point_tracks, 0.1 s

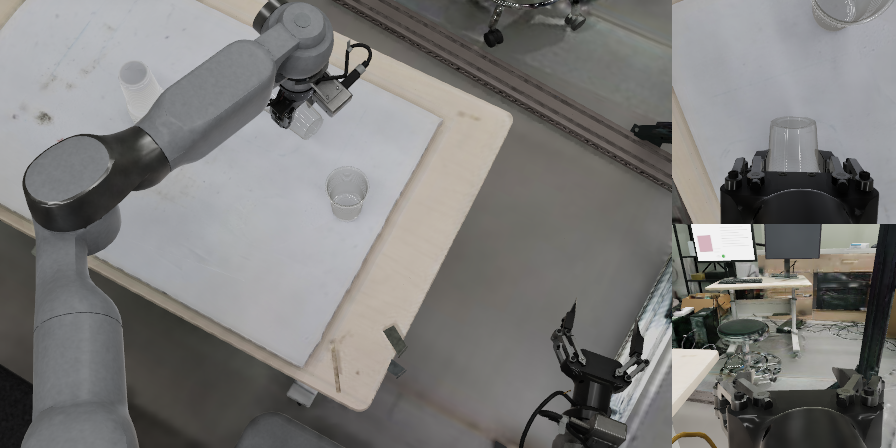R 392 129 1147, 33 -76 56, 94 32 -11, 88. L -65 -183 1327, -5 21 98, -70 69 -18, 50. Camera 1271, 0 -33 -94
0: (593.8, 384.6, 1.079)
1: (569.6, 300.2, 1.153)
2: (642.1, 325.0, 1.141)
10: (297.8, 88.5, 1.210)
11: (282.8, 129.0, 1.321)
12: (312.4, 101.5, 1.333)

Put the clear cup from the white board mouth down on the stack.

10: (272.2, 71.7, 1.180)
11: (274.5, 119.1, 1.291)
12: (299.7, 87.4, 1.299)
